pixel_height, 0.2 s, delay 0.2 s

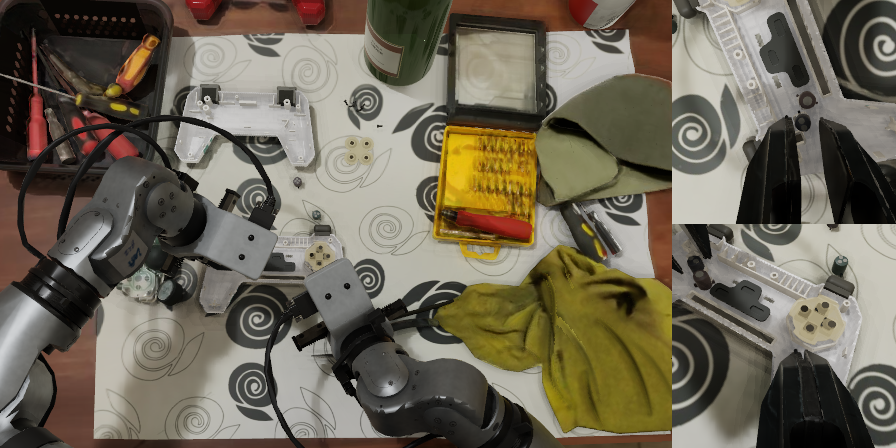R -12 796 96, -37 66 65, 87 1 49, 0. L -109 789 125, 35 92 -17, -41 -1 -91, 14. Camera 812, 0 98 20, 100 0 0

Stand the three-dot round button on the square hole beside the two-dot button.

R326285014499500499500 L247242046500493500501
